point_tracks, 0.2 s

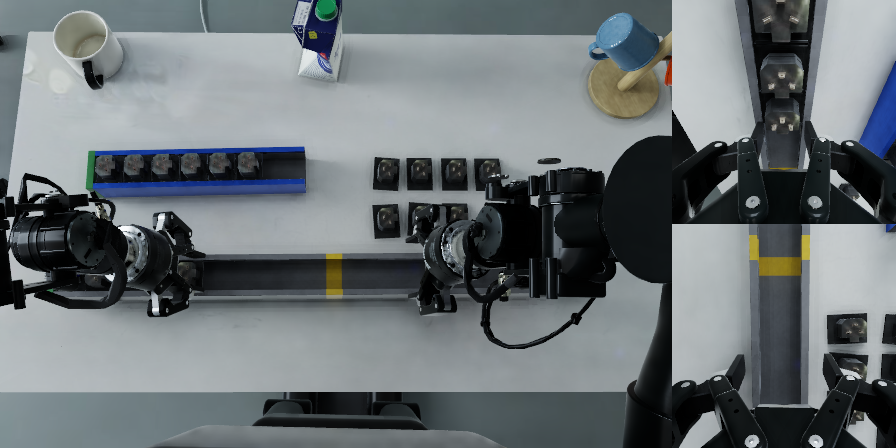R 113 64 834, -27 22 94, -1 -97 23, 78. L -202 70 832, 31 21 93, -1 -97 22, 47. Camera 904, 1 -23 -97
0: (452.0, 254.3, 0.721)
1: (415.1, 302.5, 0.823)
2: (412.6, 235.5, 0.845)
10: (145.1, 259.4, 0.720)
11: (197.2, 249.5, 0.839)
12: (195.0, 295.4, 0.824)

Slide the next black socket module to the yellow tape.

0: (446.1, 257.3, 0.728)
1: (410.5, 304.8, 0.830)
2: (408.2, 237.9, 0.852)
10: (139.8, 260.1, 0.721)
11: (192.4, 250.6, 0.840)
12: (190.1, 296.1, 0.825)
